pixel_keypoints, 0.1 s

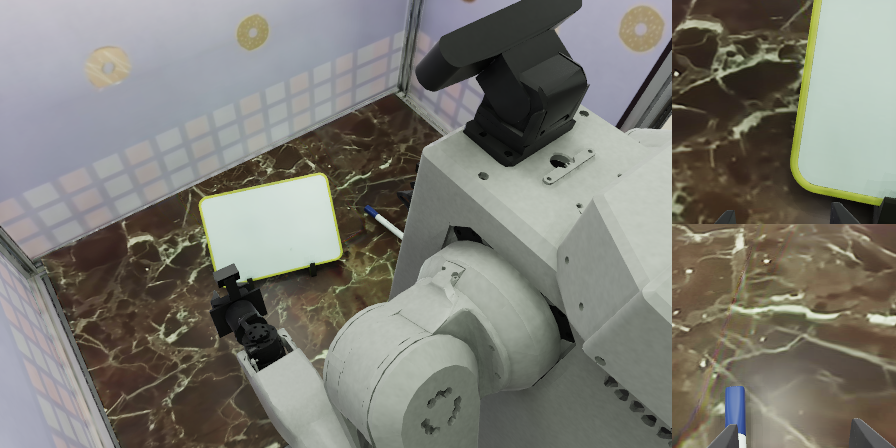R 171 -79 1183, -56 -30 77, 78 -49 37, 42. L -229 138 1021, -49 -37 79, 85 -38 35, 35. Camera 1030, 2 -59 -80

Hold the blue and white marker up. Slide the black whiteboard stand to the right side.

R610486496563482498584461501 L416648513415596517387611518
